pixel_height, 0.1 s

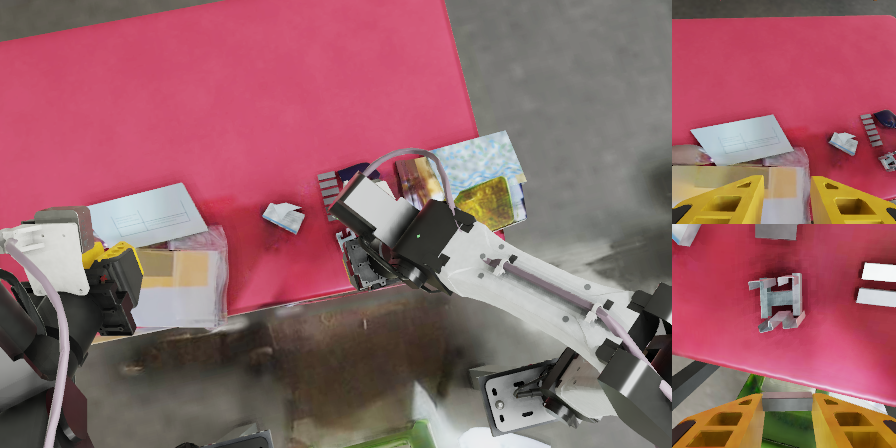R 46 899 125, -23 97 2, 92 21 33, 24. L -236 691 107, 11 66 74, 99 -16 0, 22. Camera 959, 0 98 19, 100 0 0

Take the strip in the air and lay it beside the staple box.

R368264091486518539494 L166251250525531484500
